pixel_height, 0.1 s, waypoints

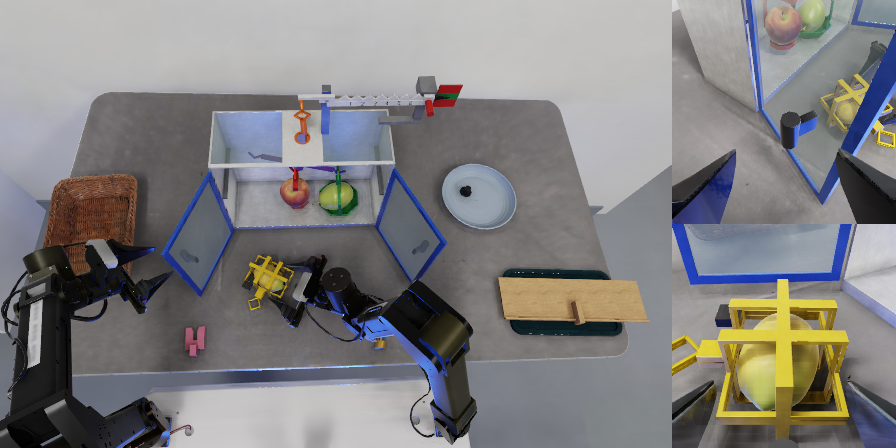R -79 974 295, -83 41 37, 41 0 91, 84. L -318 828 289, 66 51 56, 66 -2 -76, 64. Camera 1002, 4 91 42, 100 -5 0

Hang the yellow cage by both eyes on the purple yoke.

R282283029499502500497 L158264174500500500501
